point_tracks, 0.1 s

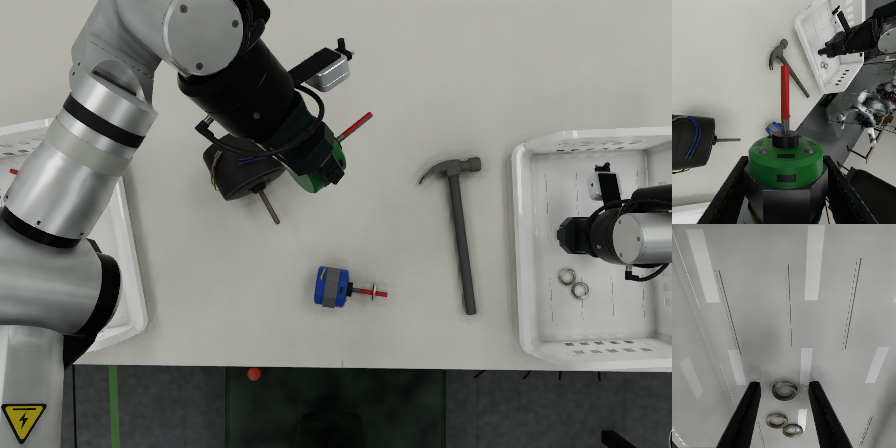R 435 22 863, 1 1 100, 100 1 -1, 49. L -32 -80 597, 45 39 81, 64 50 -59, 70. Camera 896, -1 -1 -100
0: (619.2, 237.7, 0.743)
1: (560.7, 236.4, 0.863)
2: (599.7, 236.7, 0.863)
10: (253.4, 101.5, 0.500)
11: (333.3, 174.9, 0.570)
12: (289.1, 144.4, 0.623)

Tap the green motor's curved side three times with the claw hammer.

0: (624.9, 237.9, 0.728)
1: (564.4, 236.9, 0.848)
2: (604.3, 237.1, 0.848)
10: (253.4, 101.6, 0.500)
11: (329.3, 172.3, 0.575)
12: (292.4, 146.7, 0.619)
